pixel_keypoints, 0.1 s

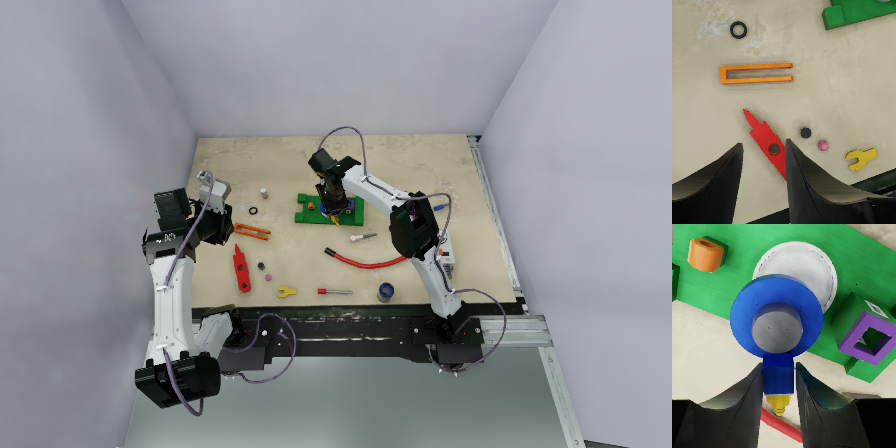R -12 -37 1047, -16 27 95, 93 -28 23, 22. L -295 8 848, 24 -28 93, 94 31 -15, 33. Camera 966, -1 -48 -88

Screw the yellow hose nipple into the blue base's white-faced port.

R502467516495485519502481514 L363529502402512501382503504
